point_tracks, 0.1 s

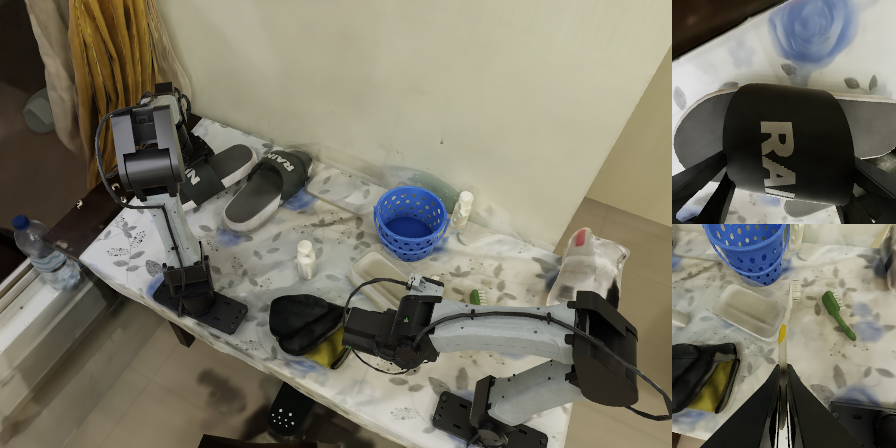R 142 186 998, 19 -1 98, 95 27 -18, 8. L -349 -121 1293, -2 44 90, 75 -59 30, 81. Camera 1028, 0 -61 -80
0: (409.9, 339.8, 0.881)
1: (406.1, 323.0, 1.001)
2: (421.2, 327.6, 0.996)
10: (176.9, 144.1, 1.185)
11: (206.7, 161.5, 1.308)
12: (171.4, 185.1, 1.277)

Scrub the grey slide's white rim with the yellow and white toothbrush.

0: (409.9, 340.0, 0.881)
1: (408.3, 323.7, 1.000)
2: (418.9, 327.0, 0.997)
10: (174.2, 137.7, 1.174)
11: (197.4, 158.2, 1.293)
12: (176.0, 172.6, 1.276)
